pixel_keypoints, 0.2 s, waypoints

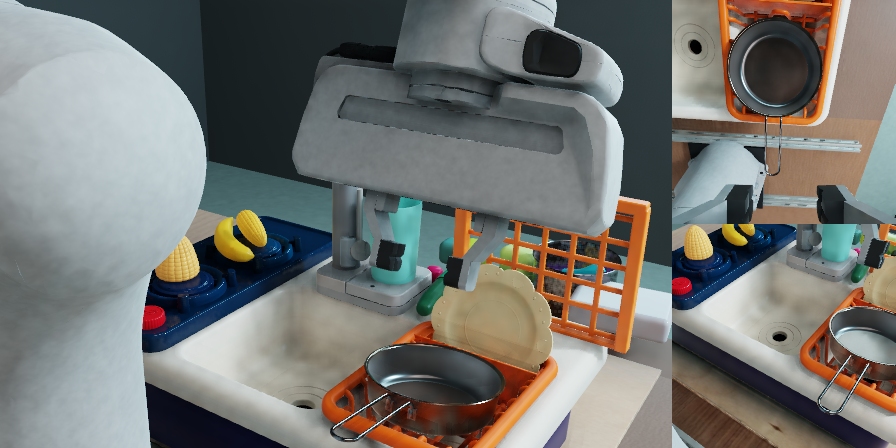R 54 23 487, -21 98 4, 85 20 -49, 36. Camera 438, 0 -93 -37

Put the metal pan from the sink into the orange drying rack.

R615273505534547500617576500
